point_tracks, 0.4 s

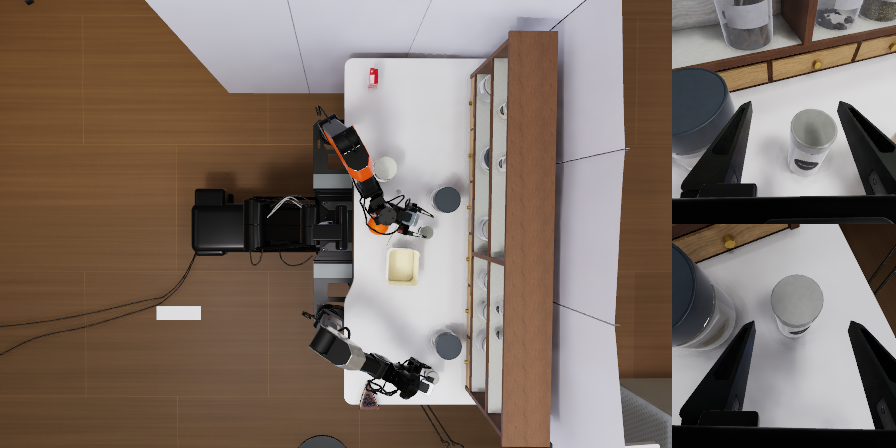R 291 504 1902, 68 28 67, -39 92 2, 65. L 296 7 1872, 91 32 27, -34 94 1, 66. Camera 2001, 1 3 -100
0: (402.4, 373.6, 1.821)
1: (429.7, 365.5, 1.901)
2: (419.4, 389.2, 1.903)
10: (394.7, 214.0, 1.840)
11: (422.8, 238.6, 1.873)
12: (431.8, 213.7, 1.872)

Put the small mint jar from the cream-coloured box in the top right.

0: (392.0, 374.6, 1.844)
1: (423.5, 364.9, 1.907)
2: (416.6, 389.9, 1.908)
10: (385.2, 212.0, 1.849)
11: (412.4, 238.1, 1.879)
12: (422.7, 213.8, 1.877)
